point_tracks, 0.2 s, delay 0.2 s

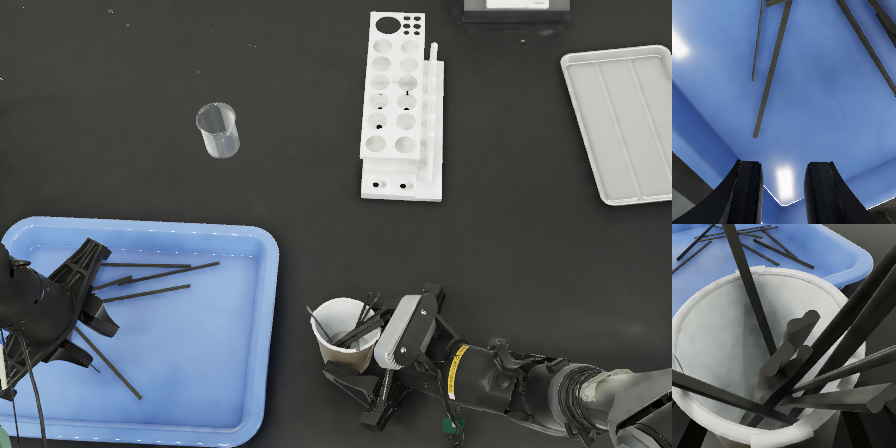R 17 127 865, -80 -14 58, 45 -78 43, 54. L -245 118 816, 26 42 87, 50 -83 25, 19. Camera 862, -4 -48 -87
0: (451.9, 371.2, 0.796)
1: (336.3, 373.5, 0.849)
2: (367.0, 314.4, 0.881)
10: (20.6, 301.1, 0.711)
11: (103.0, 324.6, 0.821)
12: (80.3, 358.5, 0.811)

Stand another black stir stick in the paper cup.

0: (451.9, 371.2, 0.796)
1: (336.5, 373.2, 0.849)
2: (366.9, 314.8, 0.881)
10: (17.1, 293.7, 0.735)
11: (82.5, 319.6, 0.848)
12: (55.6, 350.1, 0.836)
